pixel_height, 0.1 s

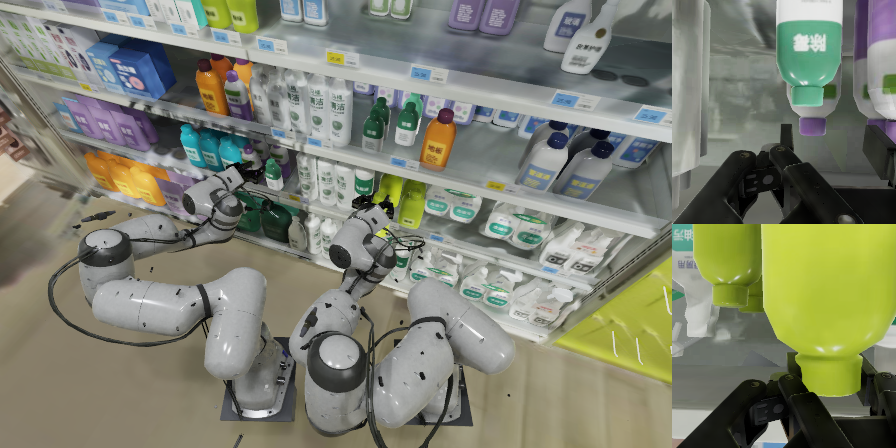R 136 900 783, 40 31 87, -91 3 41, 42. L -312 963 995, 44 34 83, -88 1 47, 58. Camera 1140, -1 80 60, 100 1 0

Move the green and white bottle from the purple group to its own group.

R382197238505498501461 L257167177500500500501
